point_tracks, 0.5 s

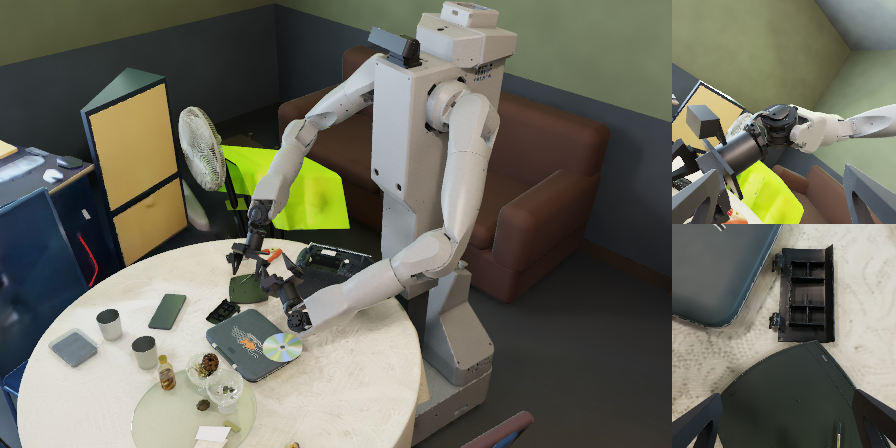R -302 171 2003, -25 97 0, -90 -24 35, 79. L -187 118 1822, -41 -79 46, 81 -54 -21, 76. Camera 1364, 0 -83 -56
0: (254.8, 240.4, 2.003)
1: (258.4, 279.1, 1.985)
2: (233.1, 271.1, 2.020)
10: (289.3, 296.2, 1.767)
11: (287.0, 254.5, 1.812)
12: (262.1, 271.1, 1.832)

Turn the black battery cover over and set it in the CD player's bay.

0: (246.0, 250.3, 1.979)
1: (250.5, 289.6, 1.969)
2: (225.4, 281.0, 2.007)
10: (291.7, 295.2, 1.780)
11: (284.5, 253.1, 1.809)
12: (261.1, 271.6, 1.833)
